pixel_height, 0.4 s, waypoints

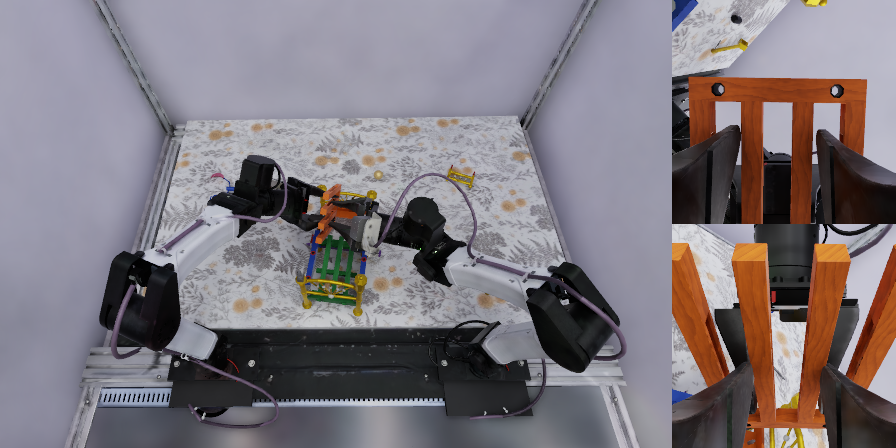R -17 706 441, -97 -2 24, 18 -69 70, 42. L -29 748 485, 79 52 33, 17 -69 70, 49. Camera 949, -2 86 51, 100 2 0

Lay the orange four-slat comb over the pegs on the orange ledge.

R334214243500500500458 L329207201500500500458
